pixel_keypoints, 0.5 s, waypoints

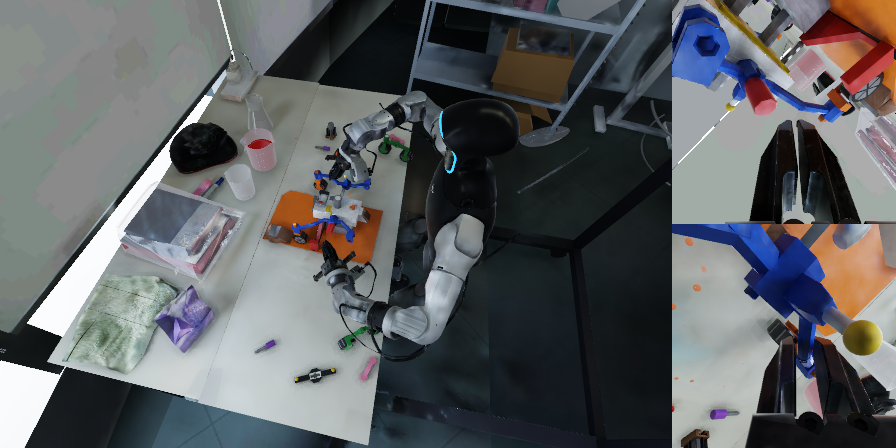R -10 -141 1044, -45 60 66, -72 19 -66, 10. L -26 55 919, -30 -75 59, -64 62 45, 0. Camera 902, 0 -53 -85

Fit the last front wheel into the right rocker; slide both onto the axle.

R514387495497432490493432495 L506578501489525498494518499
